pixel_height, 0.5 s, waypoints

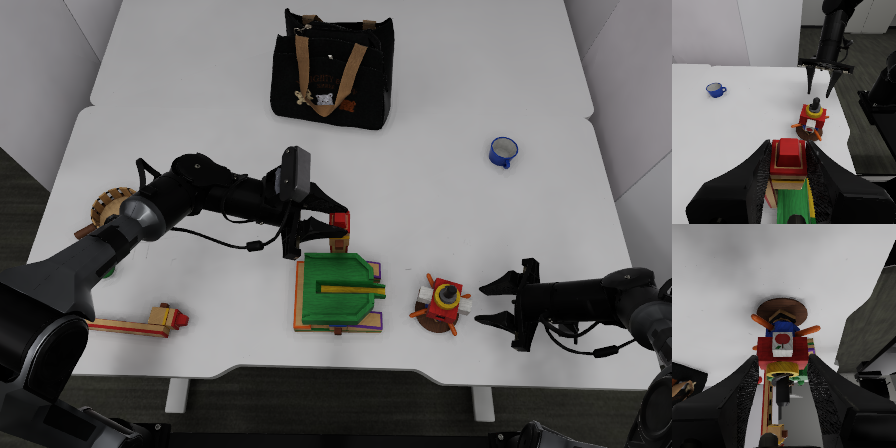R 251 741 219, -61 77 19, -29 0 -96, 45. L 4 615 311, 87 49 -1, -1 0 -100, 31. Camera 848, 0 90 45, 100 0 0

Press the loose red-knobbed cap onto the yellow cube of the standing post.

R487305106501500499500 L336226218499500503469
